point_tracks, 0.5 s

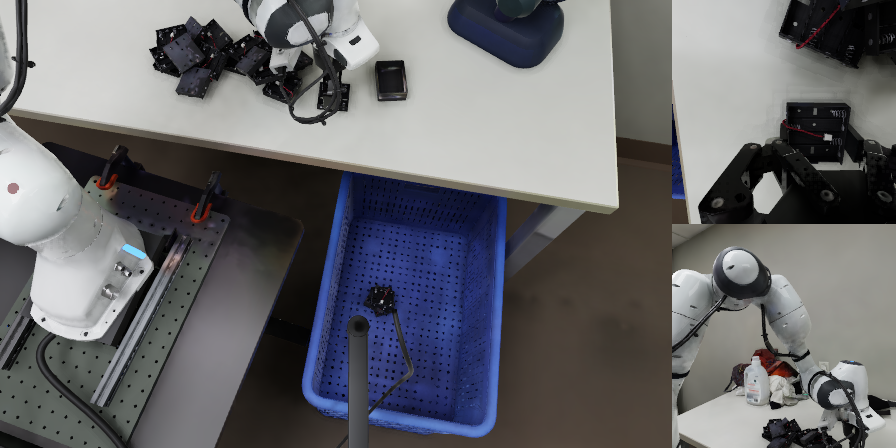R -5 -261 999, 0 39 92, 9 -92 39, 58. Camera 831, 0 -39 -92
0: (333.2, 54.4, 0.888)
1: (331.9, 112.0, 0.984)
2: (335.5, 80.6, 1.014)

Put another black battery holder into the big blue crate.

0: (332.6, 31.9, 0.837)
1: (332.3, 86.4, 0.940)
2: (334.1, 70.5, 0.955)
